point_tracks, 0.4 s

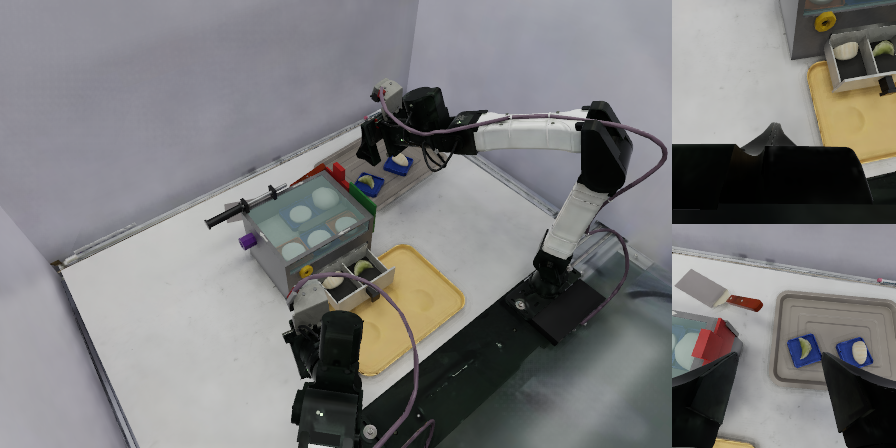R 88 -192 1054, -66 -21 72, 69 -57 45, 88. L -55 207 794, -37 -27 89, 90 -33 28, 0. Camera 903, 0 -65 -76
0: (412.8, 147.6, 0.967)
1: (358.2, 154.5, 1.029)
2: (387.7, 132.3, 1.079)
10: (329.5, 379.1, 0.688)
11: (310.4, 337.8, 0.797)
12: (300.1, 342.3, 0.792)

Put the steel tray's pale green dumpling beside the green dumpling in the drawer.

0: (411.8, 150.9, 1.025)
1: (357.8, 159.3, 1.073)
2: (381.6, 135.8, 1.129)
10: (329.7, 379.1, 0.688)
11: (310.4, 337.7, 0.797)
12: (300.1, 342.2, 0.791)
